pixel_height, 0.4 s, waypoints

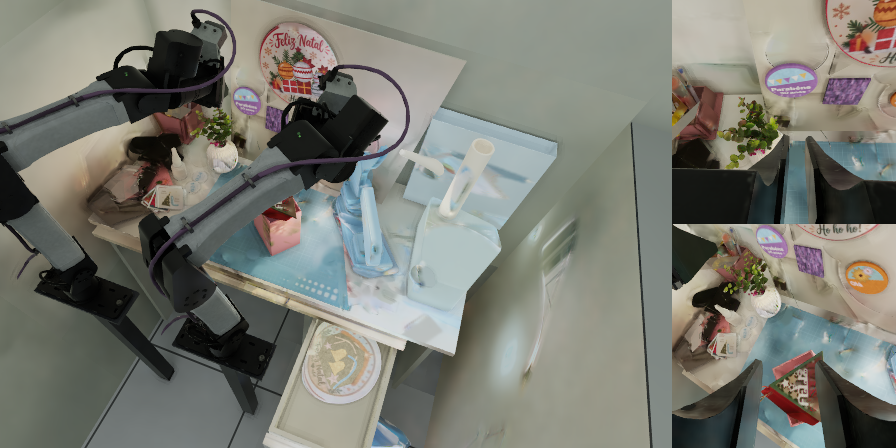R -13 594 579, -28 35 89, 93 35 15, 39. L -190 645 752, 33 40 85, 93 1 -37, 12. Camera 958, 8 84 54, 100 -9 0

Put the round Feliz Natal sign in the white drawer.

R333080391526480484500 L252072311522500490491
